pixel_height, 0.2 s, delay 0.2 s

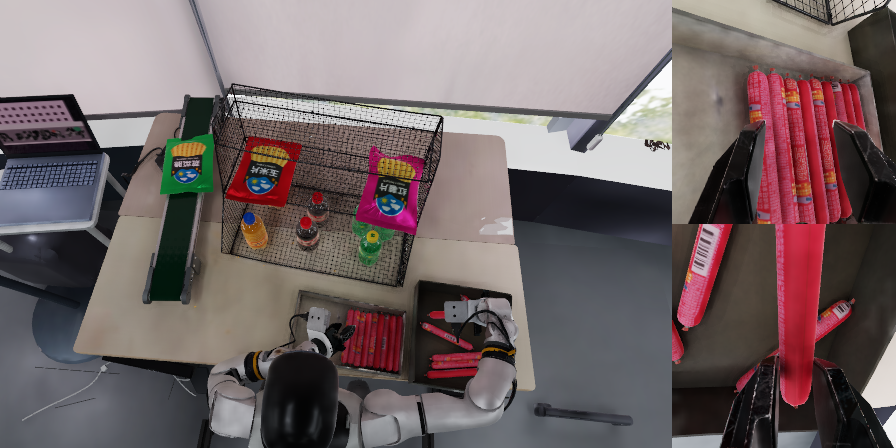R 361 1026 251, 11 97 20, 2 -20 98, 16. L 35 1044 222, 60 56 57, 78 -58 -25, 38. Camera 1113, 1 90 44, 100 -1 0

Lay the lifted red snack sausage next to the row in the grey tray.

R474313090502500501484 L346327070500501499501
